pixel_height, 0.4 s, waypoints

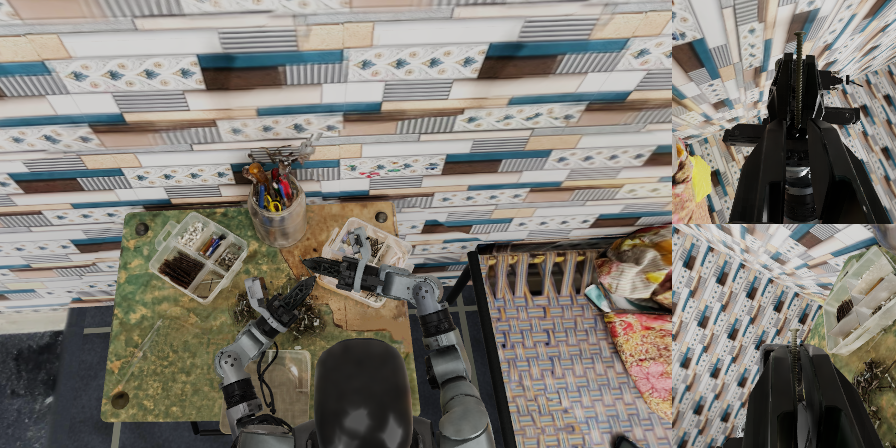R -41 908 374, -96 4 27, 16 88 44, 5. L -35 920 344, 68 -40 62, -13 -89 -43, 12. Camera 1095, 1 89 45, 100 -1 0

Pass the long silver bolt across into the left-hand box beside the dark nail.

R309263187500500500495 L314281178501501498488
